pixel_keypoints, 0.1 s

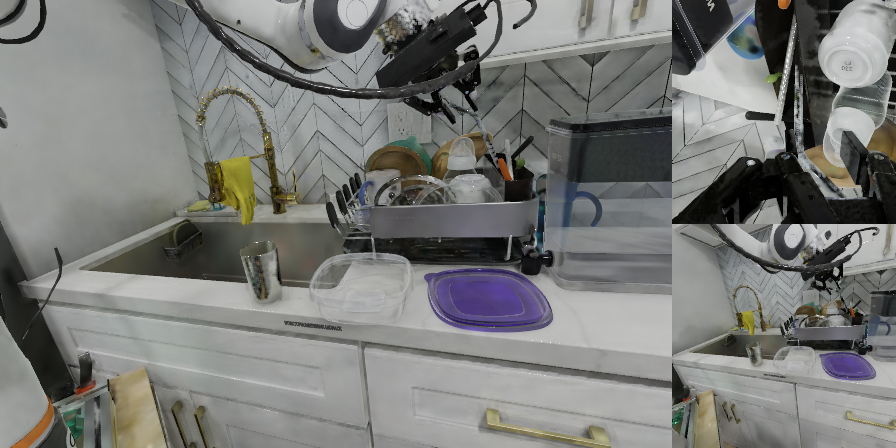R 229 -206 600, 68 54 50, -72 36 59, 38. Camera 557, -11 -94 -33

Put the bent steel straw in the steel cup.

R605263507652328518618356514
